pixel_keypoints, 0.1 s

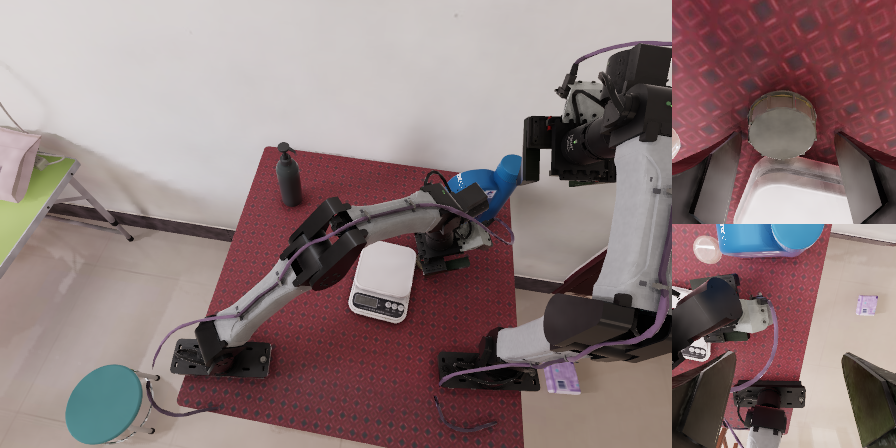R 367 -80 665, 1 1 100, 100 3 -1, 87. L 217 84 923, 26 47 84, 10 86 -51, 76. Camera 864, 0 -49 -87

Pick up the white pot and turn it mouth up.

R755415500 L588519505597576507589526501
